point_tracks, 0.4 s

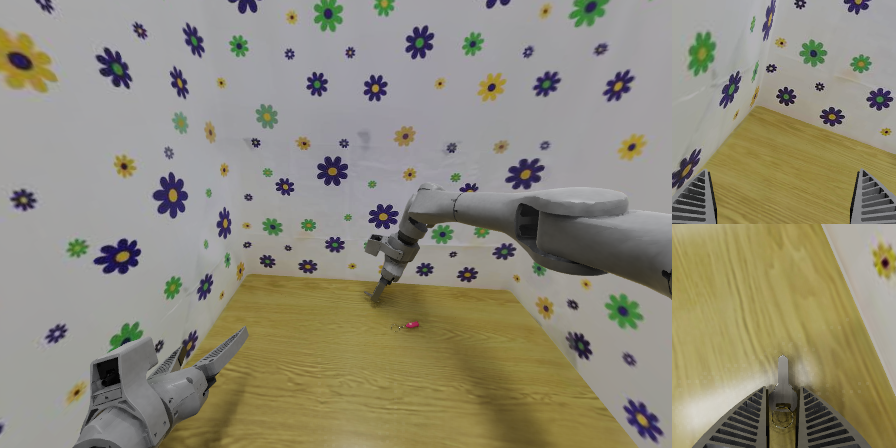R 132 234 811, -27 81 53, 40 -40 82, 25. L -243 234 485, -1 -6 100, 96 -29 -1, 119. Base. Camera 594, 1 -90 -44
0: (389.7, 269.0, 0.748)
1: (374.0, 299.2, 0.793)
2: (377.6, 290.5, 0.830)
10: (173.3, 386.0, 0.366)
11: (246.5, 332.2, 0.485)
12: (179.7, 352.6, 0.486)
base: (0.000, 0.000, 0.000)

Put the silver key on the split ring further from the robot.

0: (391.1, 270.0, 0.752)
1: (374.7, 299.3, 0.799)
2: (378.5, 291.2, 0.834)
10: (173.3, 385.9, 0.366)
11: (246.5, 332.2, 0.485)
12: (179.7, 352.5, 0.486)
